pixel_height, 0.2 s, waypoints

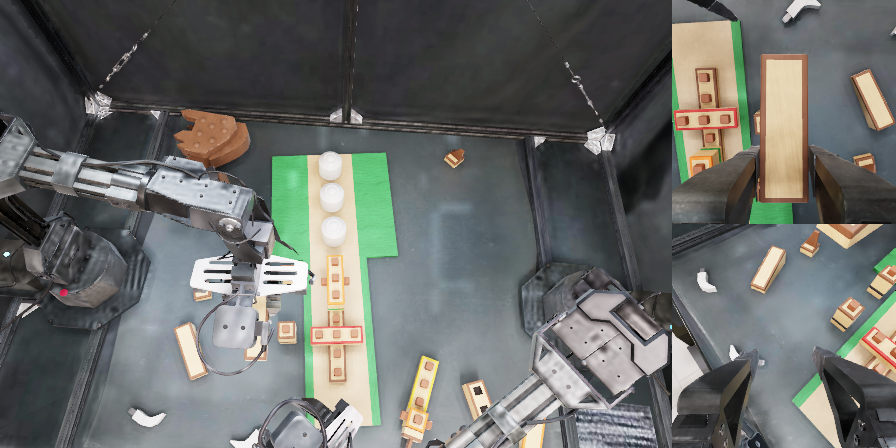R -70 740 36, -62 58 53, 64 0 77, 47. L -107 665 180, -2 97 -25, -100 -1 1, 31. Camera 867, 1 90 44, 100 -1 0

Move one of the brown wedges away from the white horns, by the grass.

R283418127500500500501 L279291232500478499469
